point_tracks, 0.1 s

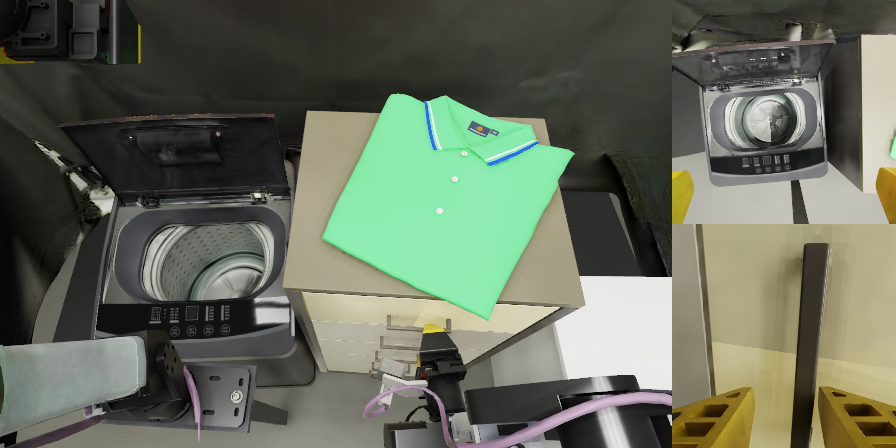R 161 192 693, -7 -73 68, -7 -68 -73, 34. L -252 -166 384, 5 -3 100, 100 2 -5, 94. Camera 581, -3 -46 -89
0: (446.9, 408.1, 0.611)
1: (427.6, 342.7, 0.713)
2: (430.7, 328.0, 0.673)
10: (-55.5, -21.8, 0.265)
11: (130.8, 50.6, 0.382)
12: (15.0, 50.9, 0.387)

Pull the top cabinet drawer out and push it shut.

0: (439.5, 402.6, 0.608)
1: (418.7, 337.7, 0.709)
2: (422.6, 322.8, 0.670)
10: (-55.5, -21.8, 0.264)
11: (130.8, 50.6, 0.382)
12: (15.1, 51.0, 0.387)
